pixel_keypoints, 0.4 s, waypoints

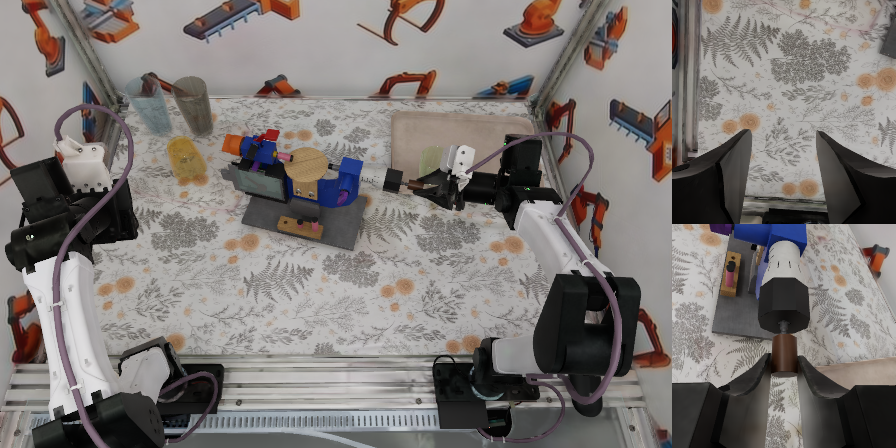R 166 -75 905, -92 -17 36, 25 -95 19, 20. L -387 -4 820, -8 -27 96, 99 -8 6, 52. Camera 954, 2 -49 -87

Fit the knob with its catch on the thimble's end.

R646458500582452502584437498 L254527500306494500261499500
